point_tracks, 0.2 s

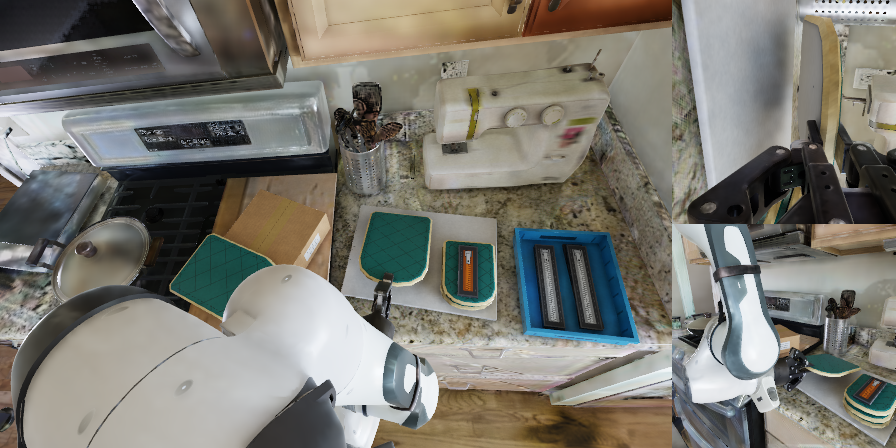R 118 129 807, 29 -67 68, -9 -73 -68, 15. Camera 847, -15 -53 -83
0: (376.8, 326.5, 0.726)
1: (387.8, 285.3, 0.819)
2: (388.0, 275.8, 0.795)

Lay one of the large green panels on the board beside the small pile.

0: (376.4, 328.6, 0.741)
1: (387.6, 286.5, 0.831)
2: (387.7, 281.1, 0.817)
